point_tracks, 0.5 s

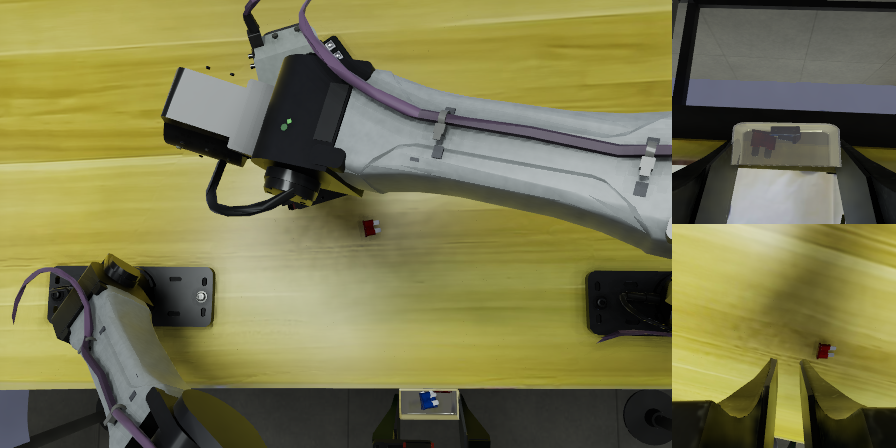R -17 -44 621, -3 -13 99, 96 -29 -1, 15. L 105 210 681, 11 -35 93, -99 3 13, 66. Camera 697, -10 -13 -99
0: (319.3, 189.0, 0.502)
1: (303.0, 185.9, 0.621)
2: (335.3, 176.3, 0.621)
10: (433.5, 490.7, 0.570)
11: (391.0, 409.3, 0.687)
12: (468.0, 410.4, 0.676)

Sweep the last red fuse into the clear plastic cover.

0: (351.5, 200.3, 0.520)
1: (336.3, 198.1, 0.640)
2: (367.5, 186.7, 0.638)
10: (436.3, 482.0, 0.588)
11: (410.3, 404.3, 0.703)
12: (450.1, 404.7, 0.698)
